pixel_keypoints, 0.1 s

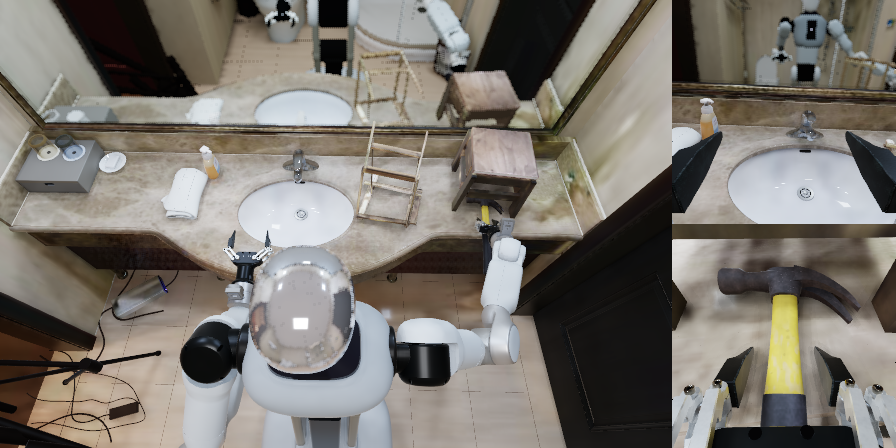R 593 -16 1499, 10 -37 92, 99 11 -6, 59. L -263 19 1175, 3 -88 47, 100 0 -5, 103. Camera 1294, 1 -50 -86

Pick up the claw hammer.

R658502502637486504660490503
